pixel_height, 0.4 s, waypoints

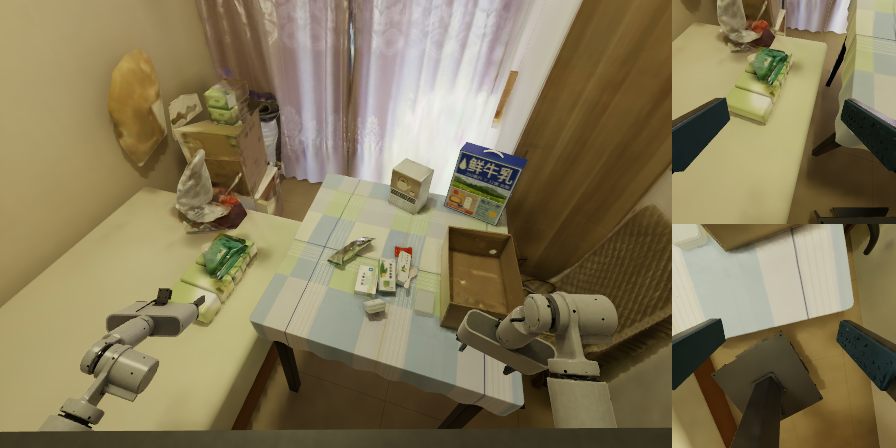R 348 763 311, 11 98 18, 85 0 -53, 94. L -422 761 470, -1 65 76, 100 4 -1, 94. Base. Camera 949, 0 71 71, 100 0 0

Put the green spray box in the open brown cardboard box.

R484358186 L182299188500500500500 B519496518
